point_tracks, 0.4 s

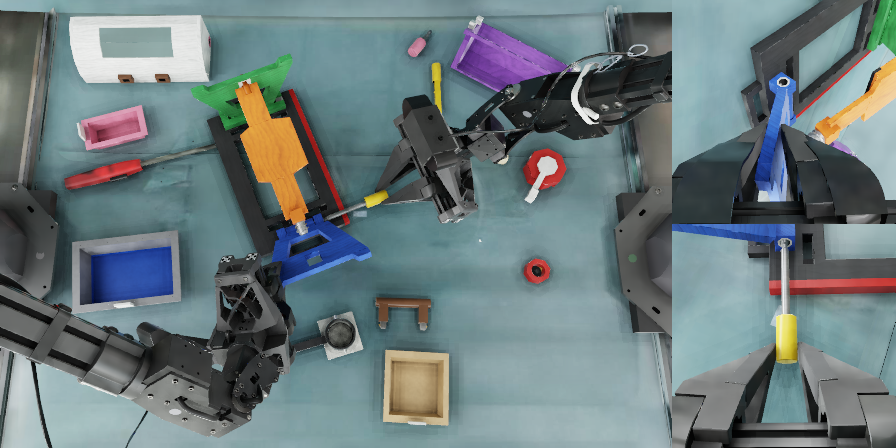R 70 -43 790, -70 45 55, -37 -89 26, 13. L -78 62 724, 12 -55 82, -23 -82 -52, 8. Camera 783, 0 -26 -97
0: (460.8, 145.7, 0.724)
1: (392.5, 203.3, 0.786)
2: (382.9, 181.6, 0.794)
10: (249.8, 345.0, 0.625)
11: (269.7, 265.8, 0.717)
12: (276.2, 283.2, 0.731)

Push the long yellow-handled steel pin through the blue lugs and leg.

0: (459.5, 144.8, 0.723)
1: (389.3, 198.2, 0.786)
2: (383.4, 185.1, 0.792)
10: (249.2, 345.8, 0.624)
11: (270.9, 269.0, 0.718)
12: (275.5, 281.7, 0.729)
